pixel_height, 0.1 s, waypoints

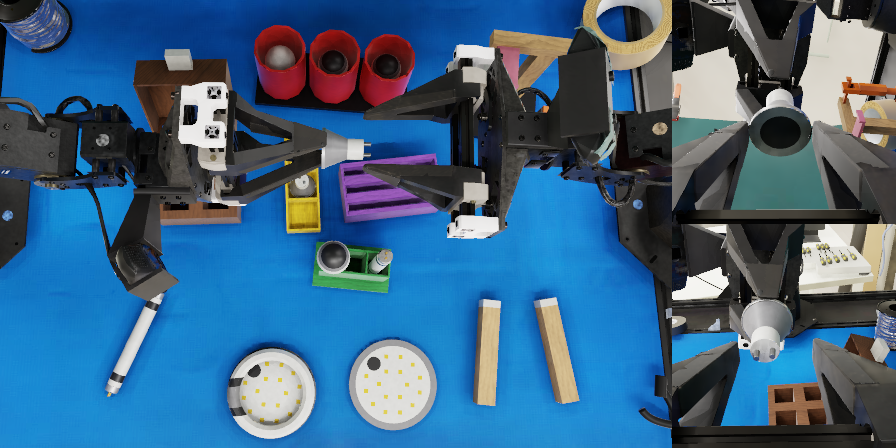R 53 467 152, -100 1 3, 3 1 100, 39. L -2 473 144, 100 0 1, 0 100 -9, 33. Camera 757, 4 98 17, 100 -4 0

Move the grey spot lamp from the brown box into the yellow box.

R364144289500499499499 L312152284500500499493
